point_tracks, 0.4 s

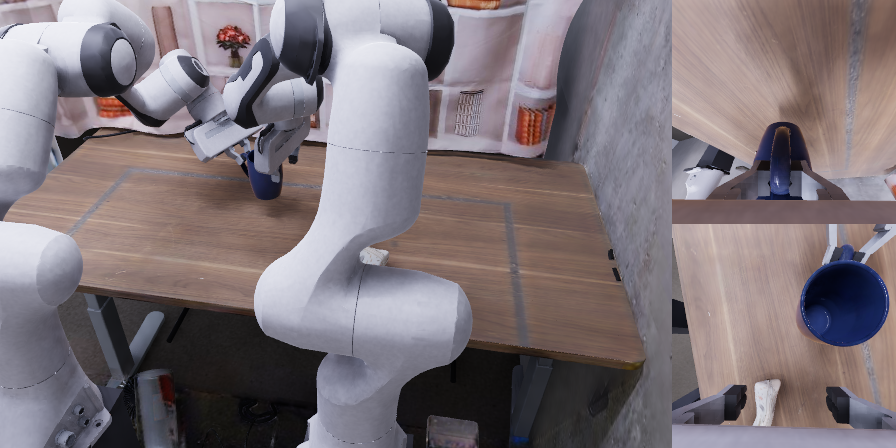R -112 -125 1225, 1 81 59, 37 -55 75, 69. L -220 -162 1341, 58 80 11, 55 -49 67, 14. Camera 816, 0 -80 -60
0: (281.7, 116.9, 1.154)
1: (276.1, 177.0, 1.191)
2: (293.9, 157.8, 1.258)
10: (214.2, 115.7, 1.328)
11: (249.2, 154.0, 1.352)
12: (239.7, 159.8, 1.329)

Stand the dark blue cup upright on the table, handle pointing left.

0: (315.2, 145.6, 1.123)
1: (306.4, 205.7, 1.163)
2: (326.4, 185.4, 1.226)
10: (167.8, 122.2, 1.318)
11: (206.0, 158.2, 1.352)
12: (201.5, 162.1, 1.337)
